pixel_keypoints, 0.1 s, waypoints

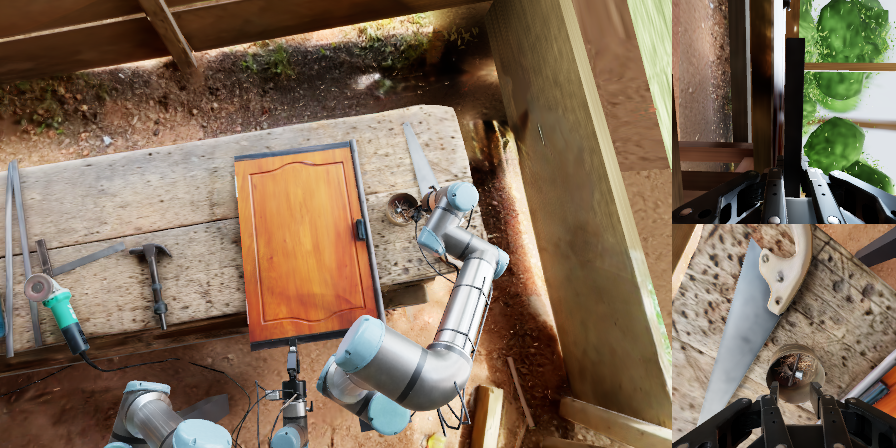R 263 -54 1373, -18 5 98, -73 67 -17, 40. L -136 377 1374, -5 -96 28, -1 -28 -96, 20. Camera 1457, 0 -25 -97

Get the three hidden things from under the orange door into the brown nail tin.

R597469500589464500575485499 L459736514457676519458676505
